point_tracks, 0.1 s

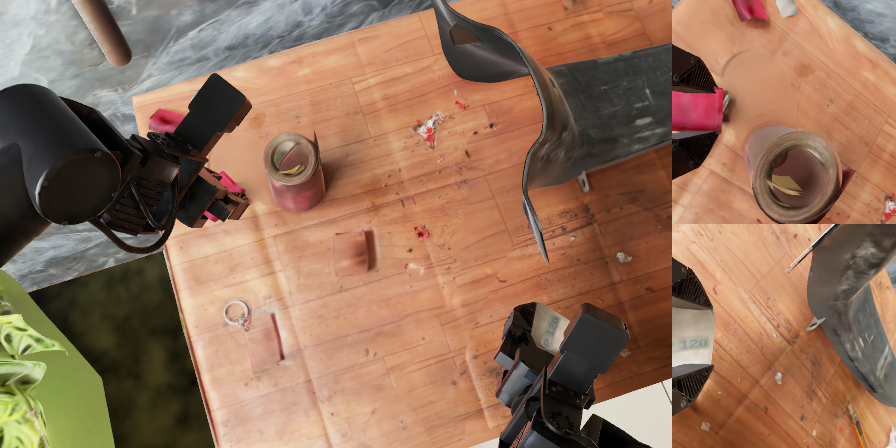R 257 120 859, 32 -36 88, 88 45 -13, 49. L -143 -41 929, 20 0 98, 78 61 -16, 33. Camera 944, 0 -29 -96
0: (544.1, 378.6, 0.753)
1: (523.9, 310.7, 0.863)
2: (576.6, 337.7, 0.854)
10: (189.3, 188.1, 0.812)
11: (241.6, 205.1, 0.925)
12: (210.8, 180.4, 0.933)

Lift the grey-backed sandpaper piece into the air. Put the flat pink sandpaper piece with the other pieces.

0: (544.2, 378.5, 0.753)
1: (525.7, 311.5, 0.863)
2: (574.8, 336.8, 0.855)
10: (189.1, 162.3, 0.821)
11: (239.9, 176.8, 0.935)
12: (209.2, 157.3, 0.942)
